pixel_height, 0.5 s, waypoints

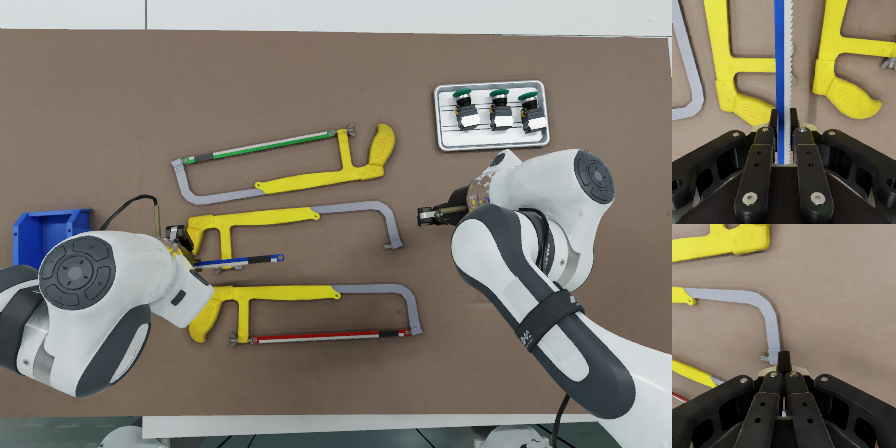R 180 809 82, -40 92 -5, 91 40 11, 1. L -234 757 -5, 0 100 1, 9 1 -100, 13. Camera 889, 2 100 9, 100 -2 0

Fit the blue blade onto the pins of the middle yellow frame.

R418221072500500500499 L244260107499498501487
